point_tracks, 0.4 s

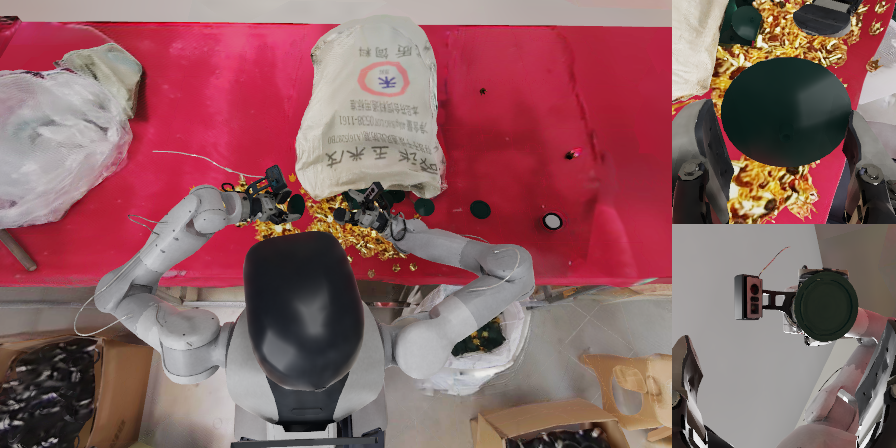R 15 -65 1017, -88 -44 -19, -44 57 70, 97. L -120 -49 986, 79 -5 61, 40 79 -46, 70. Camera 1168, 2 -38 -92
0: (375.9, 220.0, 1.040)
1: (350.3, 189.4, 0.977)
2: (332.5, 213.8, 1.058)
10: (254.6, 207.7, 0.913)
11: (299.6, 219.2, 0.965)
12: (288.6, 194.8, 1.007)

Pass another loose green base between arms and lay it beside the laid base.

0: (351.1, 225.7, 1.044)
1: (330.6, 193.4, 0.967)
2: (307.6, 217.2, 1.036)
10: (263.4, 204.4, 0.903)
11: (306.8, 211.1, 0.957)
12: (301.7, 196.8, 0.979)
